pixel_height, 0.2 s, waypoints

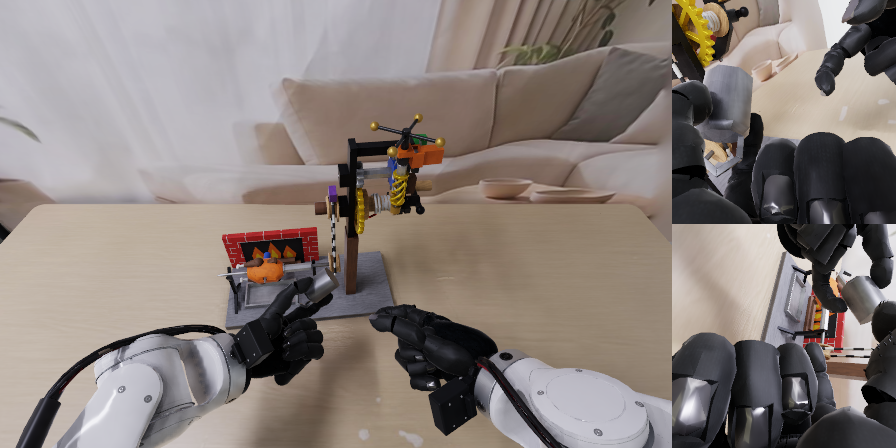R 52 444 230, -91 -10 40, -13 -84 -52, 44, tips -23 -122 204, -2 -181 209, -4 -123 119, -5 -129 104, 21 -117 97. L -29 440 290, 45 -35 82, 56 83 4, 31, tips -17 135 204, 3 170 194, -4 127 108, 4 136 94, 15 128 80. Camera 622, -1 72 70, 100 1 0

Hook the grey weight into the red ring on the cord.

R377330177500500500502t501499500i500500500r500500500l500500500 L347330170473469493469t500500500i500500500
